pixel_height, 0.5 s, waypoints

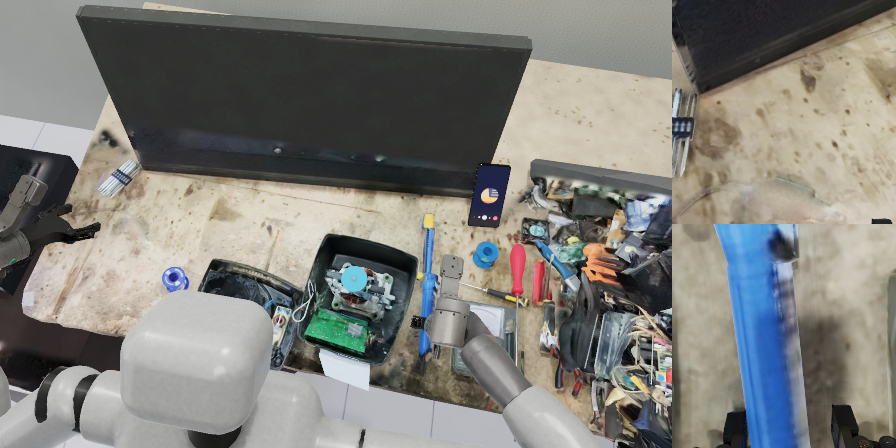R 200 1212 414, 2 95 30, 98 4 -19, 42. L -514 1048 587, 46 56 69, 84 -2 -54, 72. Camera 1237, 0 88 48, 100 0 0

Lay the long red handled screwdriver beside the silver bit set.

R445311086500500500501
